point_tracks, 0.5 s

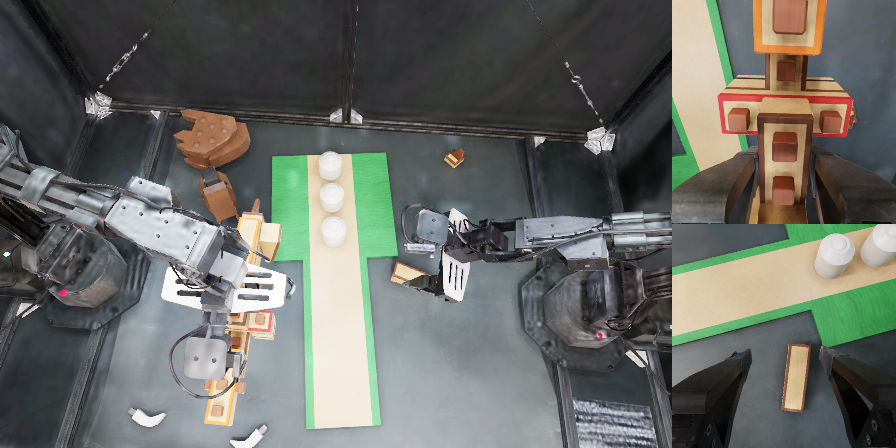R 133 74 805, -64 23 73, 20 -87 44, 60. L -141 112 659, -3 39 92, -100 -6 -1, 31. Camera 867, 1 -44 -90
0: (468.3, 253.4, 0.717)
1: (407.7, 286.5, 0.787)
2: (413.3, 245.3, 0.823)
10: (223.0, 277.8, 0.549)
11: (222.2, 299.5, 0.659)
12: (257.0, 301.4, 0.660)

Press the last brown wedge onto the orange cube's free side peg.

0: (440.8, 237.6, 0.717)
1: (402.9, 279.4, 0.805)
2: (412.3, 240.0, 0.841)
10: (221.9, 277.6, 0.551)
11: (231.1, 299.5, 0.662)
12: (244.8, 300.2, 0.662)
